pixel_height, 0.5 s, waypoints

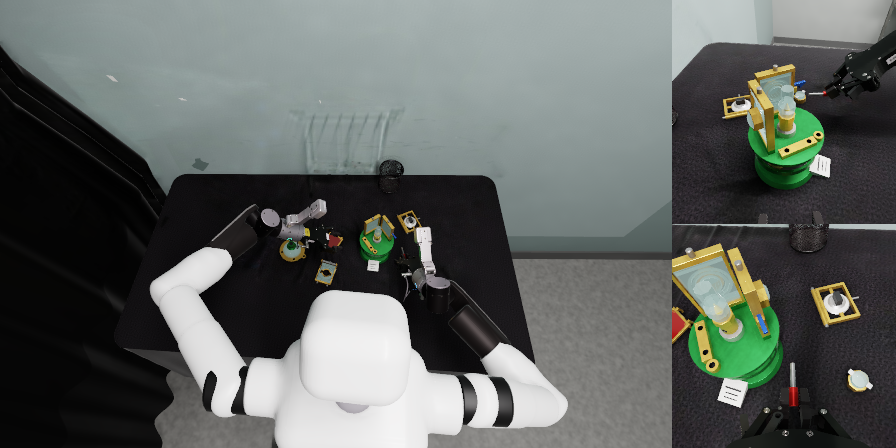R 213 1154 542, -17 65 74, 98 9 15, 8. L -4 1156 602, 81 57 9, 11 0 -99, 43. Camera 1249, 0 87 50, 100 0 0

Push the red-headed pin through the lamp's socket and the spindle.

R385254117501522515492 L336241093500500500501
